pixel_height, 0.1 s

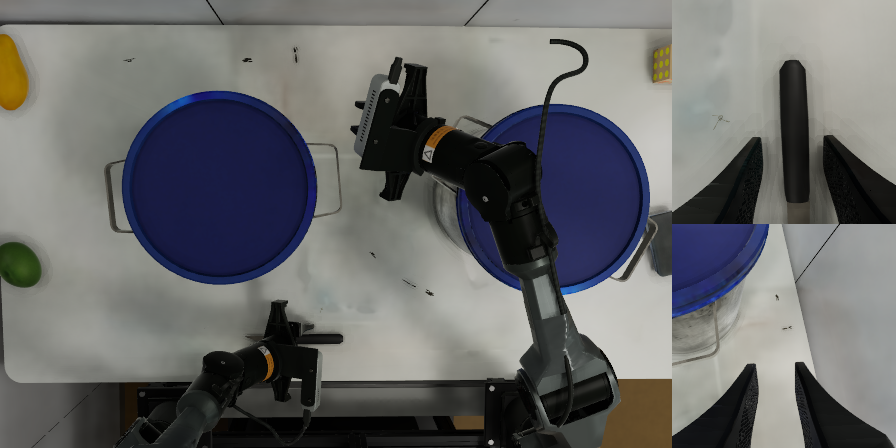R 49 817 71, -59 73 33, 15 -31 94, 25. L -34 1078 -283, 51 86 3, 2 2 -100, 40. Camera 1097, 2 100 -8, 100 -2 0

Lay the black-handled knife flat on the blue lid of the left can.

R364118280500500500499 L306342015498501499501
